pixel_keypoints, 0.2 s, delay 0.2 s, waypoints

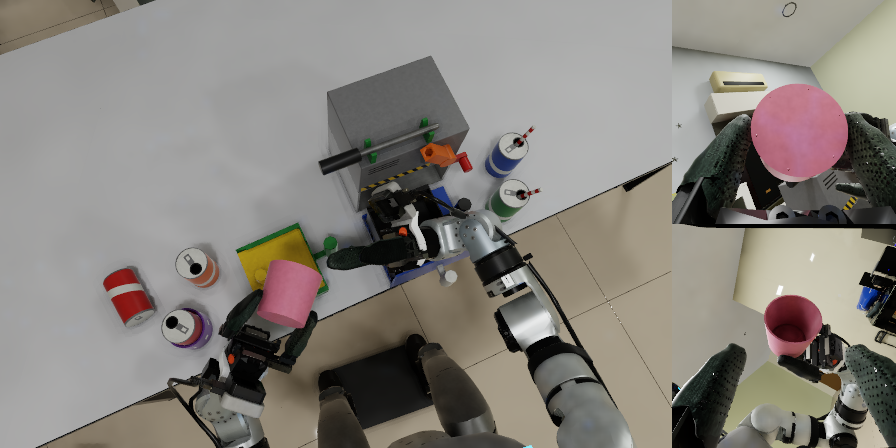R 19 45 638, -84 15 -51, -49 16 86, 73. L -62 101 582, 51 -75 -43, 86 40 31, 60. Camera 869, 0 -29 -96

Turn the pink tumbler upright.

R575532493527552485487566490 L409721504467640489438622512
